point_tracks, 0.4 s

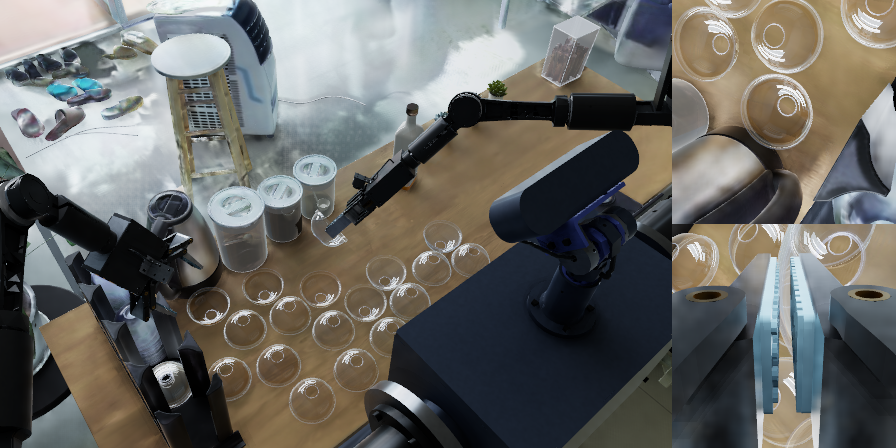R -3 9 1186, -69 62 36, 14 -38 92, 4. L -264 114 1009, 33 43 84, -42 87 -27, 83. Camera 1114, 0 -67 -74
0: (376.6, 190.7, 1.143)
1: (333.8, 230.7, 1.175)
2: (335.4, 226.2, 1.197)
10: (142.6, 264.3, 0.908)
11: (170.2, 316.3, 0.995)
12: (199.2, 263.5, 1.023)

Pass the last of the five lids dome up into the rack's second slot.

0: (370.8, 194.1, 1.133)
1: (325.4, 233.3, 1.157)
2: (327.4, 230.4, 1.178)
10: (147.1, 265.2, 0.917)
11: (184.3, 313.2, 1.005)
12: (204.0, 256.4, 1.030)
